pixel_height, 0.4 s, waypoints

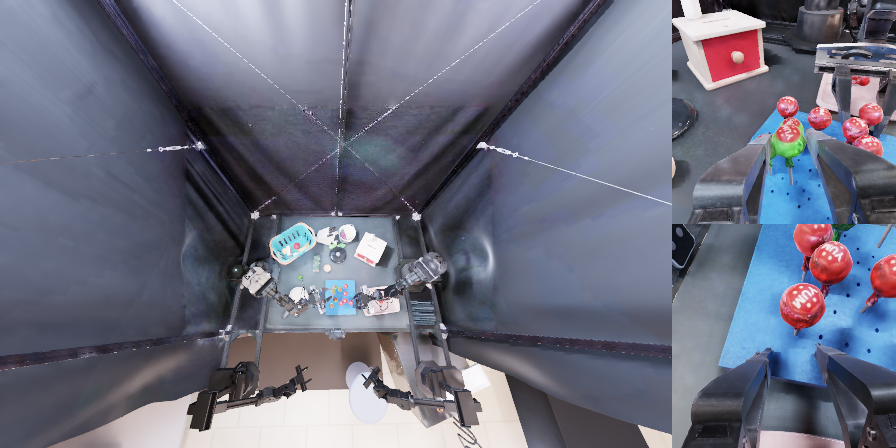R 139 1216 83, -78 60 -17, -22 -1 98, 31. L 12 1143 139, 88 15 44, 45 -3 -89, 26. Camera 1246, 3 90 44, 100 -3 0

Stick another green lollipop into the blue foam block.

R354303030500500500499 L332291093501500501481
